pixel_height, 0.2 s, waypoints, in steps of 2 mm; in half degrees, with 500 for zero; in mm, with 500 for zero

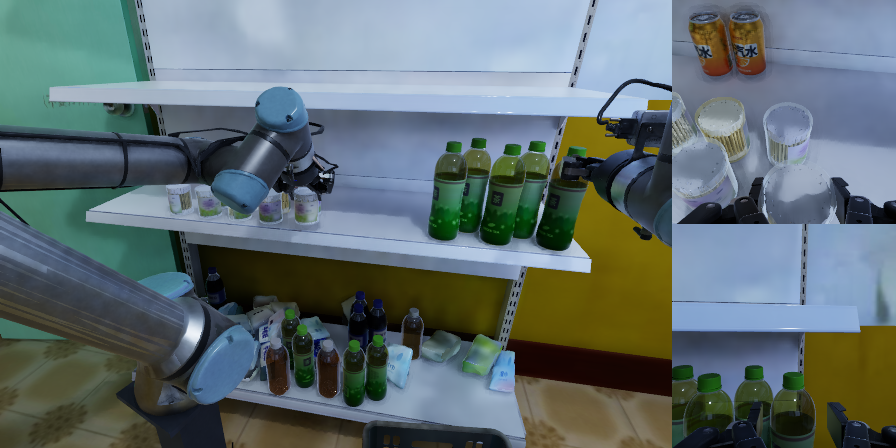R 425 150 585, 29 7 95, 96 0 -29, 56. L -70 273 791, 5 69 72, 100 0 -7, 58. Camera 908, 0 40 92, 100 1 0

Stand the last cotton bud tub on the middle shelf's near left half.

R595163379500500500499 L302199309500491500460
